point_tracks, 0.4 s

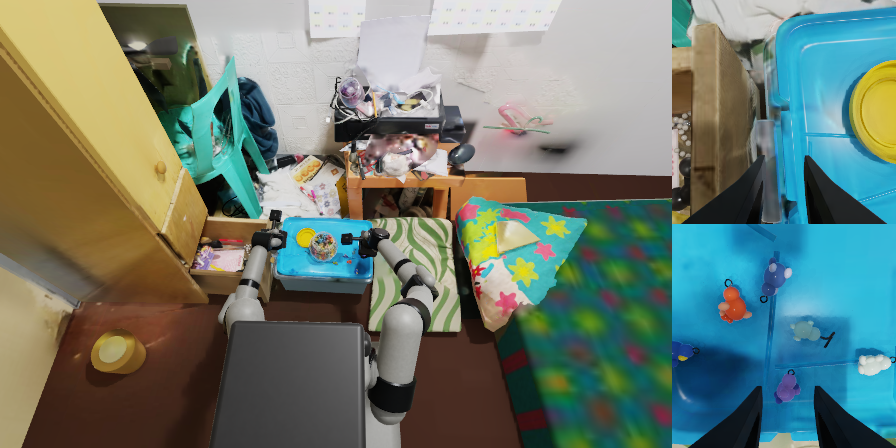R 112 118 1465, -17 51 84, 8 -84 53, 32. L -232 53 1459, 7 -2 100, 99 12 -6, 24. Camera 1327, 0 -54 -84
0: (371.1, 238.9, 1.364)
1: (363.3, 258.9, 1.451)
2: (363.8, 247.5, 1.479)
10: (271.2, 239.1, 1.340)
11: (283.8, 237.8, 1.458)
12: (273.2, 236.5, 1.461)

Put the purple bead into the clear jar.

0: (370.4, 240.5, 1.374)
1: (362.7, 260.1, 1.462)
2: (363.2, 249.1, 1.489)
10: (271.5, 238.8, 1.339)
11: (284.5, 237.1, 1.456)
12: (273.8, 235.8, 1.460)
